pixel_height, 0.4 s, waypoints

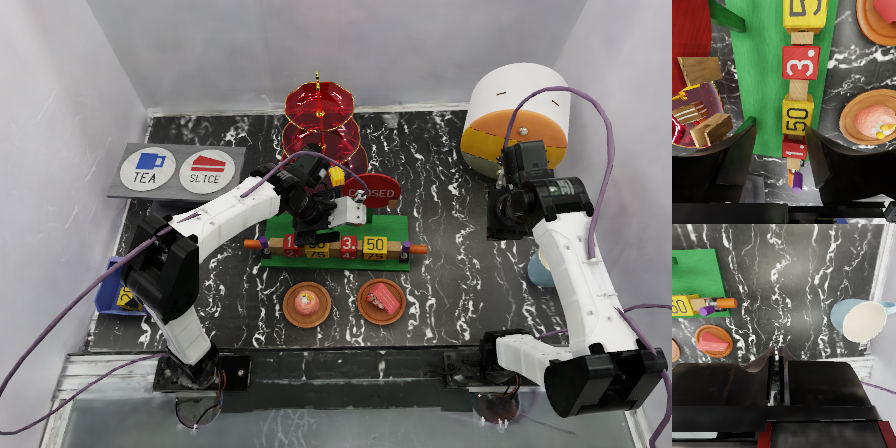R 293 738 412, 4 89 45, 100 0 -9, 5. L -62 841 481, 41 90 13, -2 15 -99, 60. Camera 940, -2 86 51, 100 2 0

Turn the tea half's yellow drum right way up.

R494232202500500500499 L317229096500500501499
